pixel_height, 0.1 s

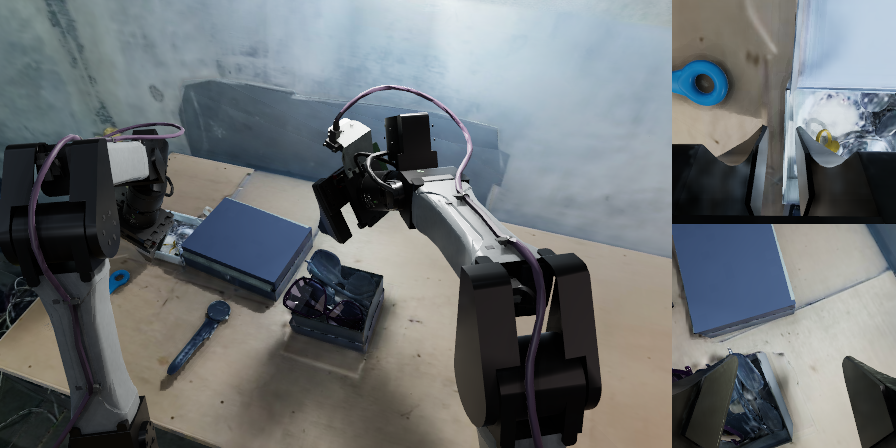R 10 553 560, -63 54 56, 67 0 75, 87. L -355 689 589, -44 89 13, 33 2 95, 22. Camera 717, 0 72 69, 100 0 0

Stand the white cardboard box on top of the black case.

L152251024502500500499
